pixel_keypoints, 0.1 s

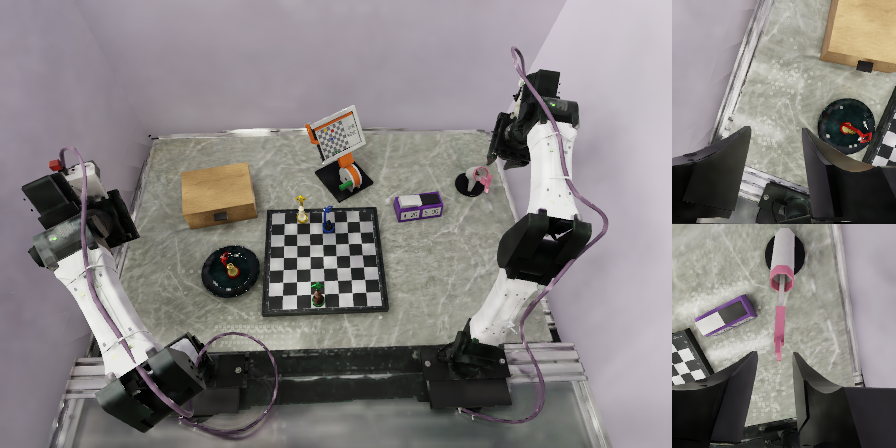R 393 -154 918, 10 2 99, 96 25 -11, 36. L -450 17 781, -29 -18 94, 92 -32 22, 52. Camera 953, 2 -52 -86

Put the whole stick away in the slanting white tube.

R680389505648401504675410504 L265533500299505499266520501
